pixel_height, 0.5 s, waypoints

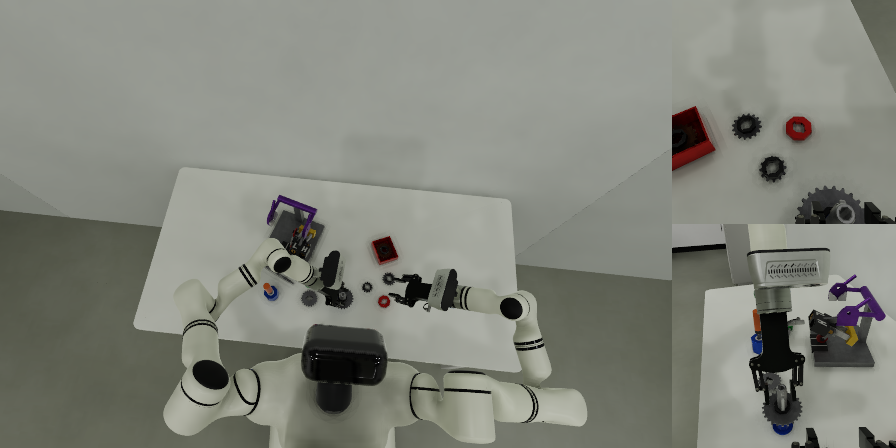R 177 1068 246, -72 64 27, 36 0 93, 39. L 26 1184 248, 53 84 -12, -21 -1 -98, 37. Camera 1282, 1 92 38, 100 -1 0

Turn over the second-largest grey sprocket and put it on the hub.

R397288214500500500501 L327293141499478521522
